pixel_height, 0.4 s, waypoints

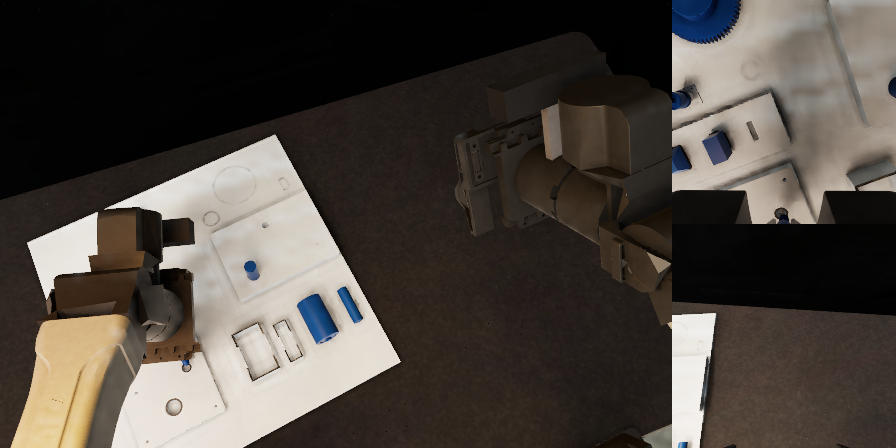R 173 536 262, -30 67 68, 91 -1 41, 73. L -182 702 110, -1 98 17, 99 -1 10, 10. Camera 756, 1 93 37, 100 -1 0

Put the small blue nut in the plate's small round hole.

R494184220500500500500 L181362048495501500490
